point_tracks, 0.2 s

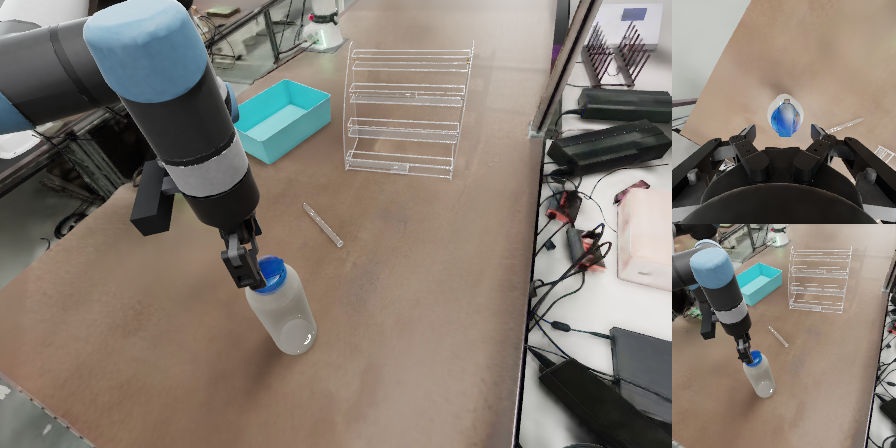R -112 45 461, 10 64 76, -21 -73 65, 85. Camera 661, -11 -65 -76
0: (225.0, 196.1, 0.370)
1: (258.2, 288.5, 0.428)
2: (253.9, 228.7, 0.495)

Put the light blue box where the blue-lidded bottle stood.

0: (224.3, 194.4, 0.369)
1: (257.7, 287.6, 0.426)
2: (253.6, 227.7, 0.494)
